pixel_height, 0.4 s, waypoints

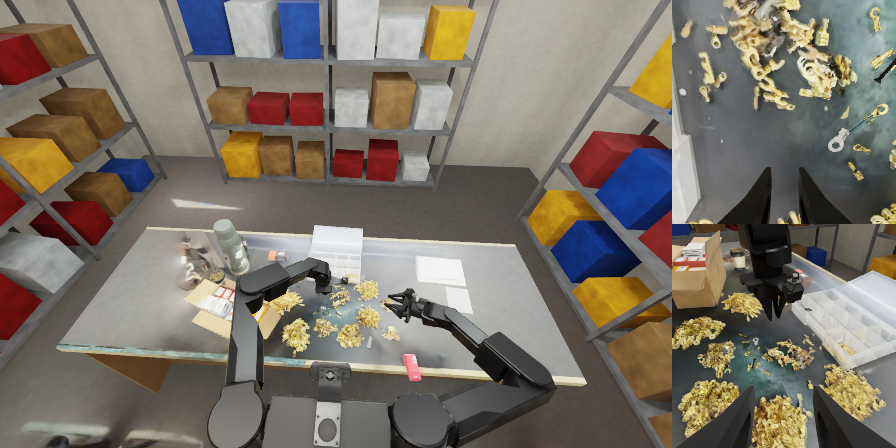R 211 968 530, -85 26 46, 47 -1 88, 37. L -44 1086 642, 5 100 4, -1 4 -100, 17. Camera 1156, 0 71 70, 100 0 0

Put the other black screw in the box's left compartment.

R389301188500500500501 L333302070497555506501
